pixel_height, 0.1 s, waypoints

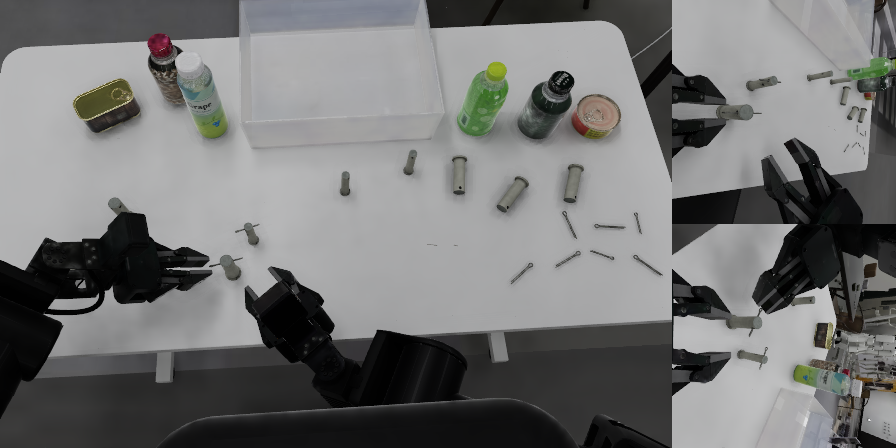R -101 768 214, -54 47 70, 76 -9 65, 36. L -206 785 246, 74 64 22, 28 0 -96, 16. Camera 846, 0 93 38, 100 0 0

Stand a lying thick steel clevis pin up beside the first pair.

R315265084514489453501 L193270064500499500502
